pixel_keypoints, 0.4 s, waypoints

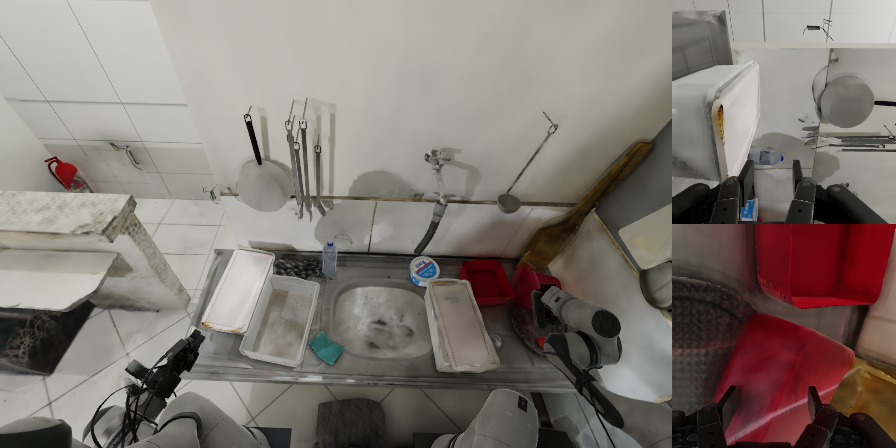R 778 287 1186, 14 4 99, -8 -99 6, 69. L -427 349 967, 42 -69 59, 1 -64 -76, 40. Camera 1162, 1 -65 -76

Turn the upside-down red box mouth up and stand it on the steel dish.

R721606521704614518703584519 L335723500359661496367673504
